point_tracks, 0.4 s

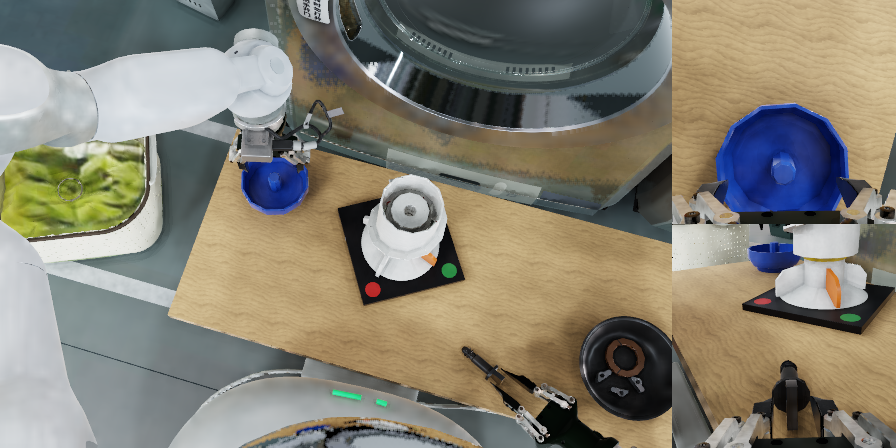R 268 253 1100, -68 -51 53, 69 -69 23, 27. L -106 -91 1145, 0 32 95, -100 -2 1, 82. Camera 1264, 0 -32 -95
0: (565.6, 429.8, 1.037)
1: (492.5, 391.2, 1.094)
2: (511.0, 369.6, 1.105)
10: (266.2, 139.1, 1.032)
11: (243.1, 169.6, 1.146)
12: (303.5, 170.9, 1.145)

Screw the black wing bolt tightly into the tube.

0: (565.5, 429.8, 1.037)
1: (493.7, 389.9, 1.096)
2: (509.5, 371.4, 1.105)
10: (266.3, 138.9, 1.032)
11: (242.8, 169.5, 1.146)
12: (303.9, 170.8, 1.145)
